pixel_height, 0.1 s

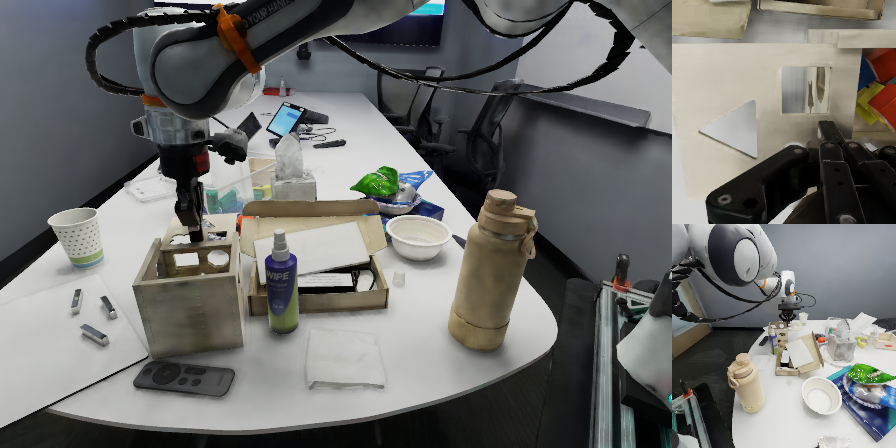R -241 308 561, 0 100 -3, 20 -3 -98, 0. Camera 449, 1 45 89, 100 -2 0

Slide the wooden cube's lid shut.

R199241129503499500499
